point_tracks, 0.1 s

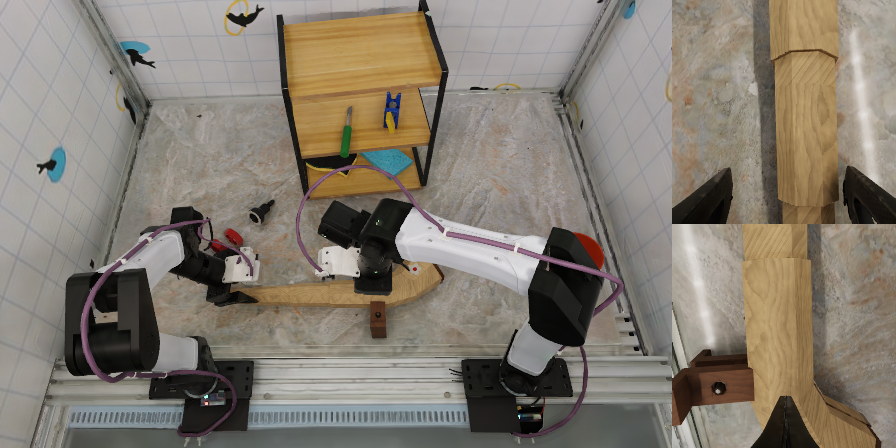R 62 107 891, -4 41 91, 4 -91 41, 0. L -173 131 972, 65 37 67, -3 89 -46, 61. Camera 951, -4 -49 -87
0: (375.5, 258.1, 0.782)
1: (368.1, 284.6, 0.887)
2: (368.2, 274.6, 0.895)
10: (206.1, 269.0, 0.892)
11: (251.6, 304.9, 0.953)
12: (255.9, 268.4, 0.990)

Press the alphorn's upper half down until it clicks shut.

0: (375.5, 258.1, 0.782)
1: (368.1, 284.6, 0.887)
2: (368.3, 274.7, 0.895)
10: (215.1, 275.9, 0.907)
11: (260.2, 310.7, 0.966)
12: (263.6, 274.9, 1.005)
